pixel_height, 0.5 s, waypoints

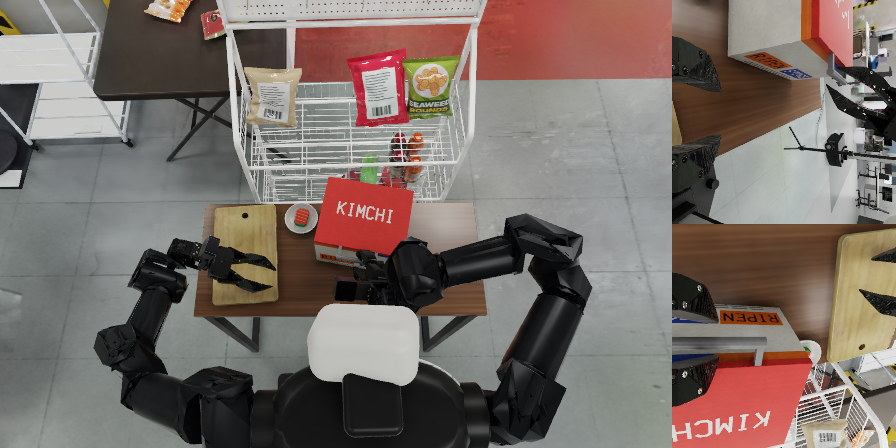R 43 1173 372, -31 75 59, 16 -57 81, 35. L -190 1238 347, 89 41 -17, -19 0 -98, 47. Camera 1347, -1 93 38, 100 1 0

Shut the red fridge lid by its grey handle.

R370265219501500500501 L271278109500500500501
